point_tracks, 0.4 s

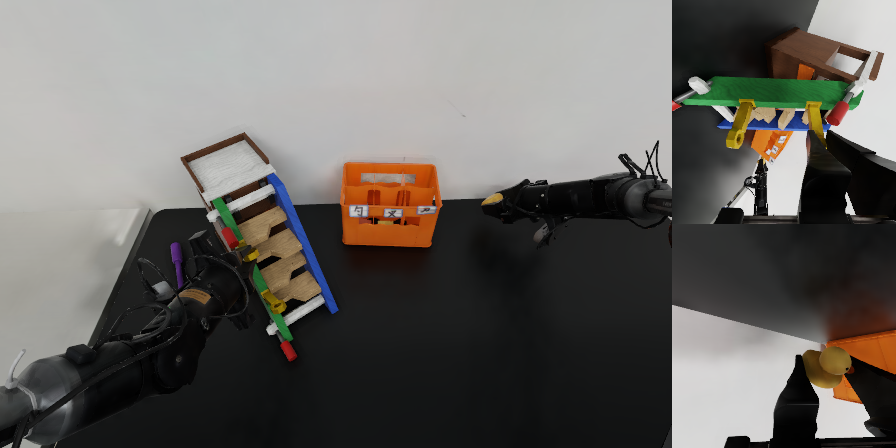R 345 -46 774, -49 0 87, -75 52 -42, 47. L -138 51 535, 18 -38 91, -35 -89 -30, 13. Camera 628, -4 -65 -76
0: (551.0, 199.9, 0.670)
1: (503.2, 195.6, 0.788)
2: (486.1, 210.6, 0.760)
10: (202.9, 304.8, 0.426)
11: (239.4, 248.4, 0.530)
12: (248.9, 267.4, 0.540)

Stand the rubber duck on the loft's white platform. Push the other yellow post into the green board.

0: (551.0, 200.0, 0.670)
1: (502.7, 196.0, 0.787)
2: (486.7, 210.0, 0.761)
10: (202.9, 302.8, 0.430)
11: (239.8, 248.4, 0.534)
12: (248.0, 264.7, 0.543)
